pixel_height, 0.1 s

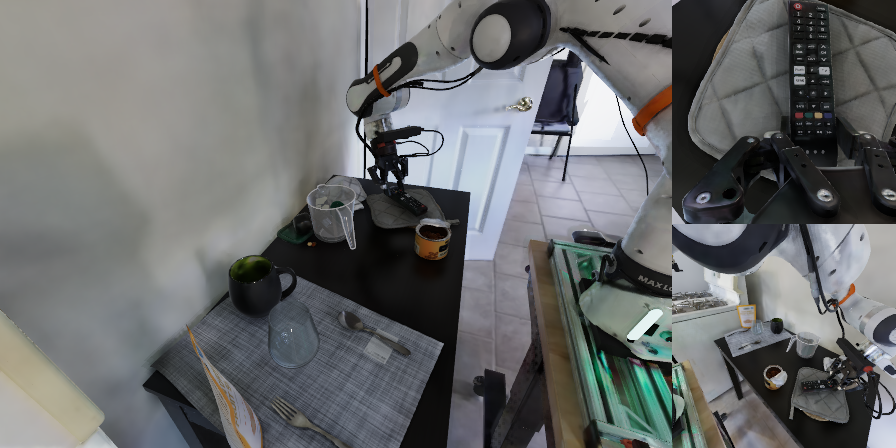R 167 481 909, 23 87 -44, -88 0 -47, 42. Camera 530, -2 55 83, 100 4 0

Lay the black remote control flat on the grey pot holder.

R395192044497502498461
